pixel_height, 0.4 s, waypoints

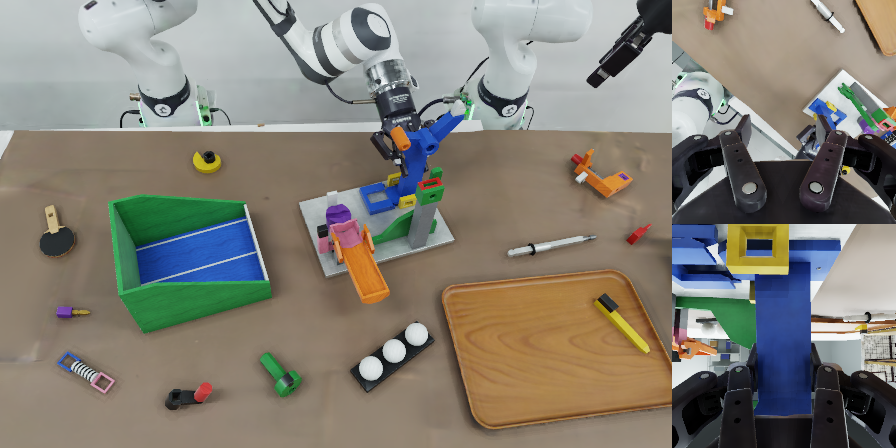R 178 805 709, 28 47 -84, 95 1 33, 40. L 449 556 709, -28 95 11, -57 -7 -82, 64. Camera 896, 2 82 58, 100 -2 0

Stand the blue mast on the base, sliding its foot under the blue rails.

R402171090502500500460 L600072341500500500501
